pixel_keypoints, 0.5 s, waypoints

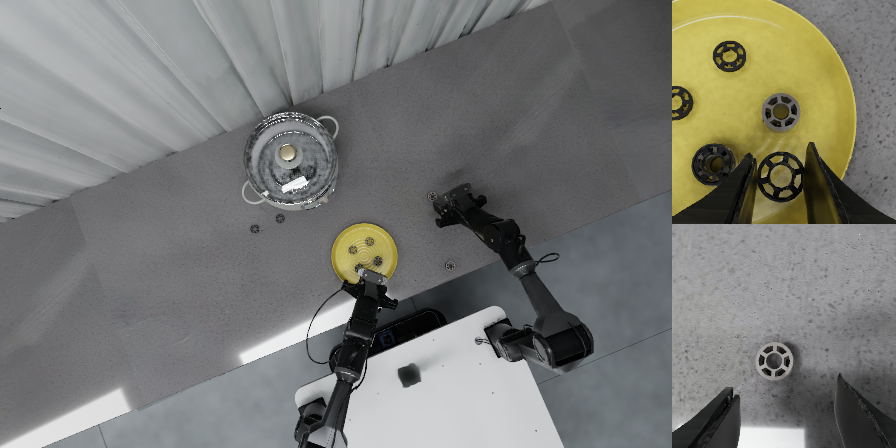R 297 -60 1141, -36 -37 86, 88 -45 17, 47. L 100 144 1119, 21 -47 86, 93 36 -3, 23. Camera 1185, 0 -7 -100

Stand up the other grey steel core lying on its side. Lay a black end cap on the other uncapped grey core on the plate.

R636490500595475498618457500 L531623501541582501534578501
